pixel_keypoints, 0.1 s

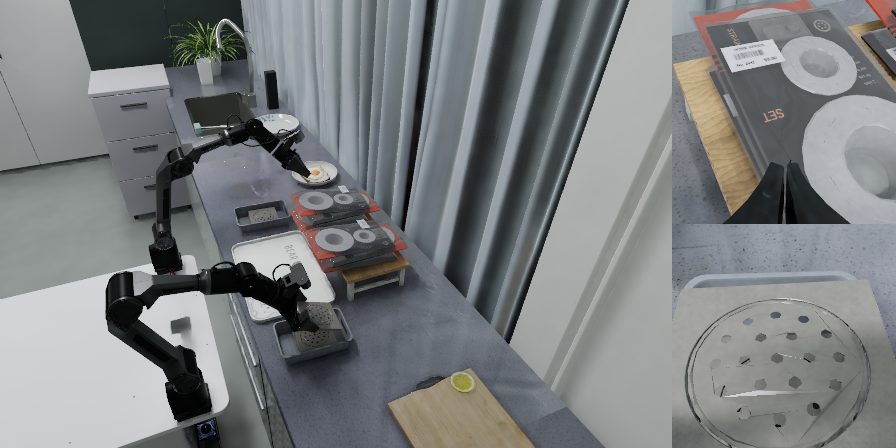R -73 228 1144, 62 50 60, 33 53 -78, 100. L -100 -172 1505, 76 63 19, -7 37 -93, 0. Camera 977, 0 -81 -59

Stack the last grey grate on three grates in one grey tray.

R442607508467615503479659515 L443389500
